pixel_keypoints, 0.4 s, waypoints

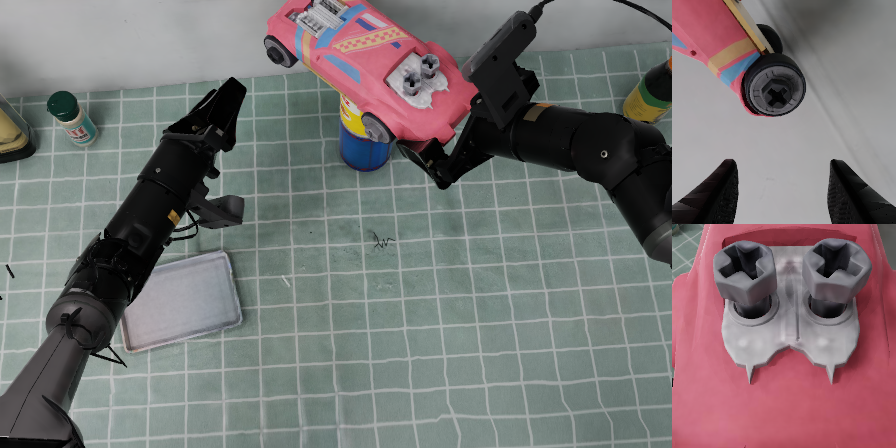R 111 -117 797, -58 -24 78, 65 -71 26, 99. L -121 -136 800, 45 -83 34, -52 7 85, 41. Camera 953, 0 -32 -95

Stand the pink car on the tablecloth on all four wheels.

R689353494576369499628284487 L320503480363388504361338497
